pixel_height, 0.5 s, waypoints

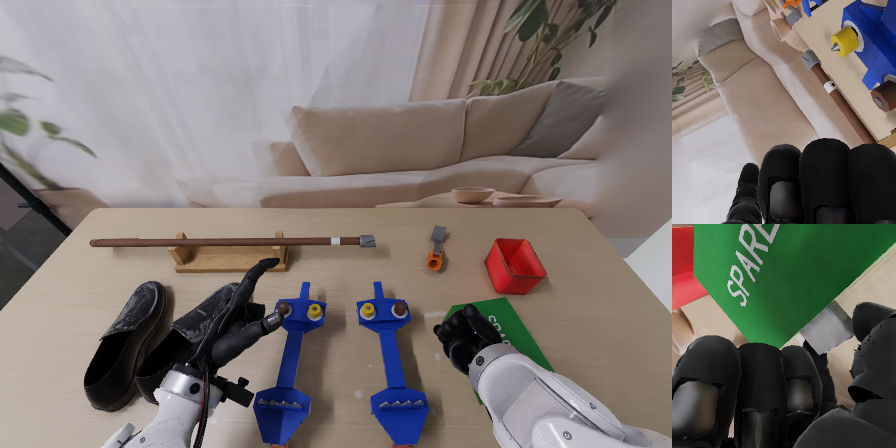R 241 557 206, 17 98 3, 11 1 -99, 30, tips -14 -130 202, 6 -169 204, -4 -124 120, -5 -129 104, 21 -117 96. L -82 419 227, 94 -20 27, -23 19 95, 94, tips -69 97 197, -43 217 202, -4 128 108, 4 136 94, 15 128 80. Camera 622, -1 72 70, 100 1 0

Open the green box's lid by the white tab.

R492331131494500537495t500500500
